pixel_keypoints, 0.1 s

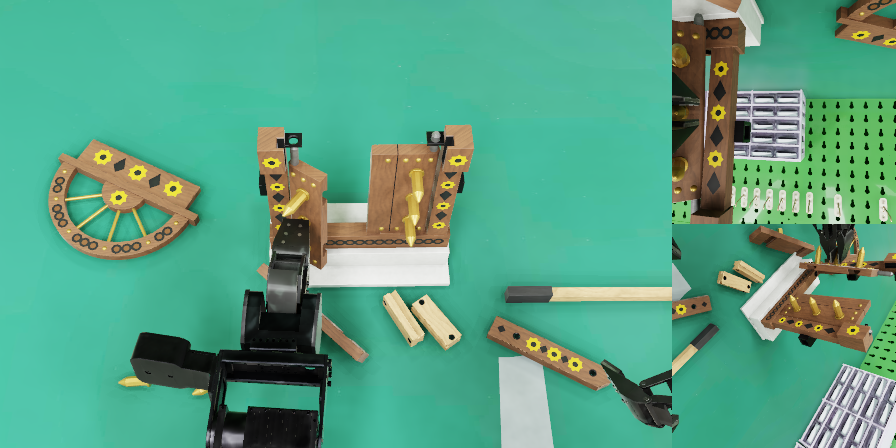R 266 84 701, -44 -31 84, 73 -67 14, 104. L -42 12 806, 7 -79 61, 0 -61 -80, 11. Camera 832, 0 -50 -86

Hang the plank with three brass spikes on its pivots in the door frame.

R890740500751715500845572500 L447674497459509503461526493
